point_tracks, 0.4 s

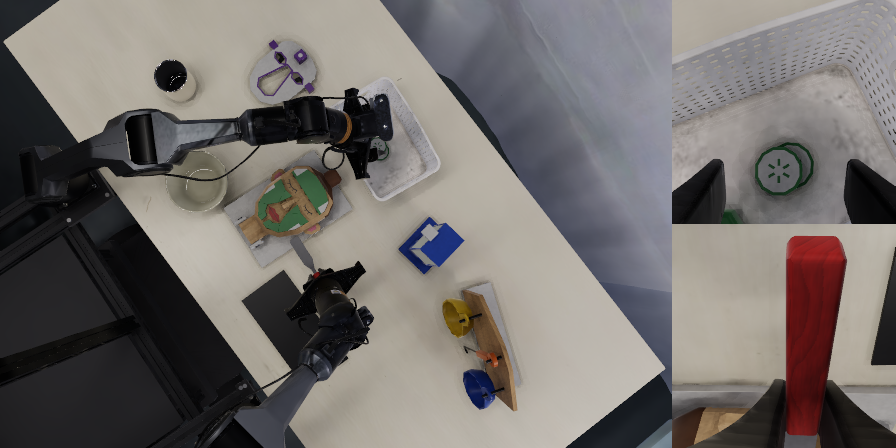R -34 106 1091, -22 -26 94, -84 55 -4, 14. L 77 -165 1063, 55 -3 84, 13 99 -5, 52. Camera 1175, 0 -4 -100
0: (331.4, 302.2, 0.978)
1: (325.8, 273.5, 1.092)
2: (311.4, 282.9, 1.090)
10: (342.7, 131.1, 0.962)
11: (378.9, 156.5, 1.061)
12: (374.0, 119.3, 1.064)

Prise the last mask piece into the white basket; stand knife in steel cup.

0: (331.3, 302.2, 0.978)
1: (322.8, 275.4, 1.091)
2: (314.3, 281.0, 1.090)
10: (310.2, 134.9, 0.949)
11: (353.8, 161.2, 1.041)
12: (350.7, 122.8, 1.044)
